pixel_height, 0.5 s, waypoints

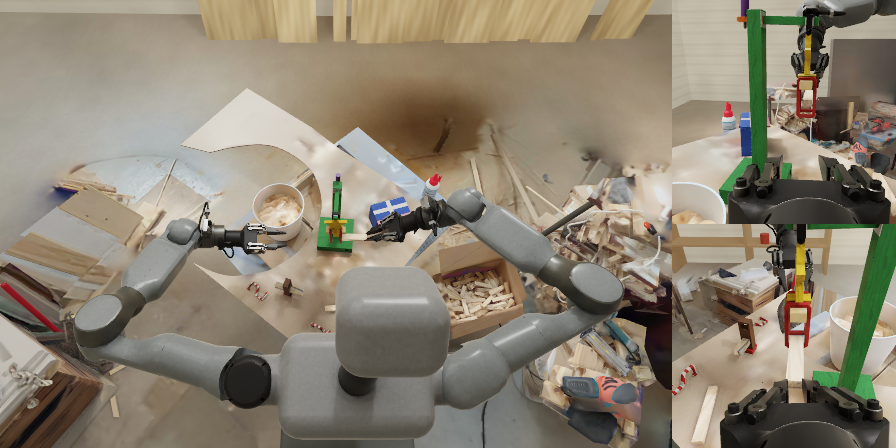R 88 1111 551, -82 56 -4, -6 -2 100, 17. L -168 1126 552, 97 24 10, 10 -1 -99, 41. Camera 1295, 0 88 47, 100 1 0

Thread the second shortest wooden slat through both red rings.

R361237186500500500483 L283239169500500500501
